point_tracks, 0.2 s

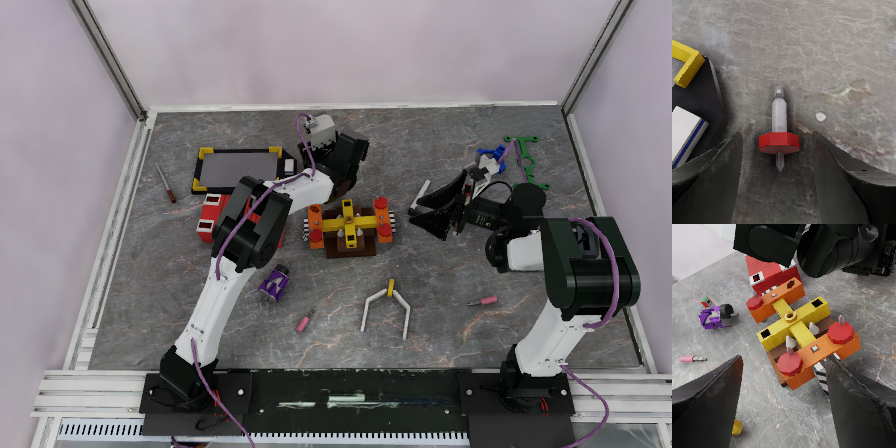R 169 -30 942, -94 -30 16, 32 -60 73, 59. L -53 -166 1175, -41 -52 75, 89 -40 21, 48. Camera 956, -3 -50 -86
0: (479.0, 227.1, 0.923)
1: (416.2, 220.7, 0.913)
2: (423.7, 197.9, 0.971)
10: (334.3, 179.4, 1.085)
11: (326.9, 153.0, 1.183)
12: (302.4, 163.0, 1.168)

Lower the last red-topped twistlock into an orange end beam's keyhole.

0: (479.0, 227.1, 0.923)
1: (416.2, 220.7, 0.913)
2: (423.7, 197.8, 0.971)
10: (334.7, 179.4, 1.085)
11: (327.5, 153.1, 1.182)
12: (303.0, 163.0, 1.168)
